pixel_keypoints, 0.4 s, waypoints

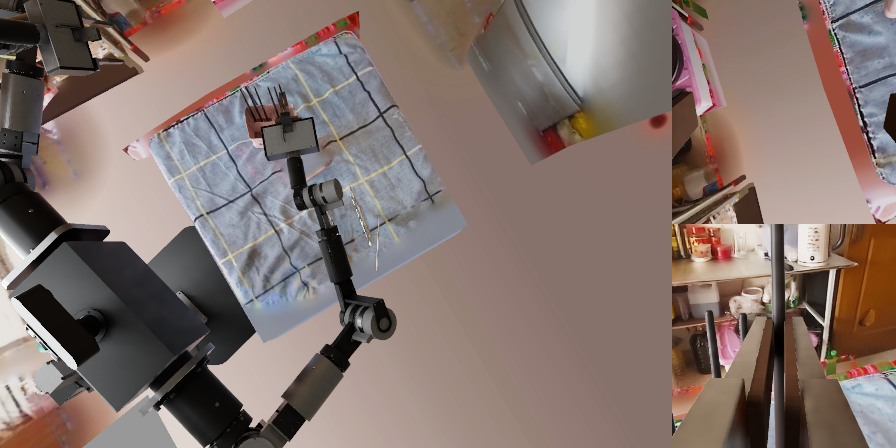R -144 -342 1164, -19 -96 19, 98 -19 0, 4. L -516 -416 990, 39 -27 88, 21 96 20, 74. Camera 1387, 0 -4 -100

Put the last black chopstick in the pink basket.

R456378532446319532452318532
